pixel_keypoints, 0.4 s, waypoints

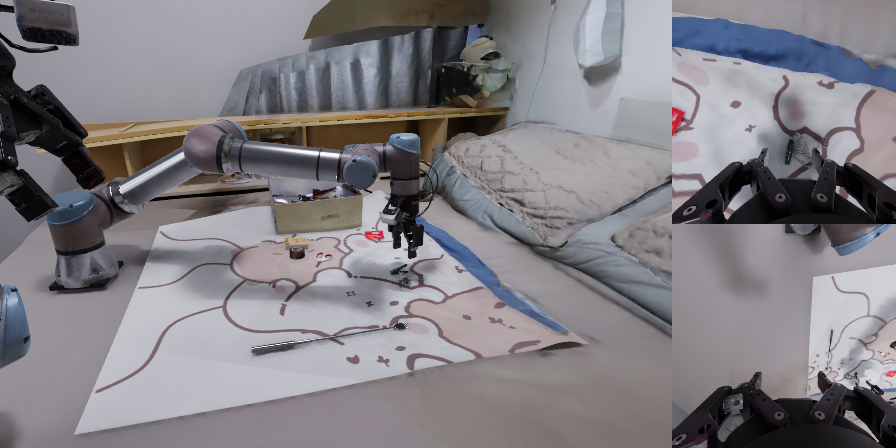R -238 -23 346, 48 79 38, -13 -36 92, 88. L 192 77 1061, 6 93 35, 39 31 -87, 71. Camera 522, 0 -93 -36

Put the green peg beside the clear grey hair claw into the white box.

R138279500206494493269438505 L568490502573556515565543490
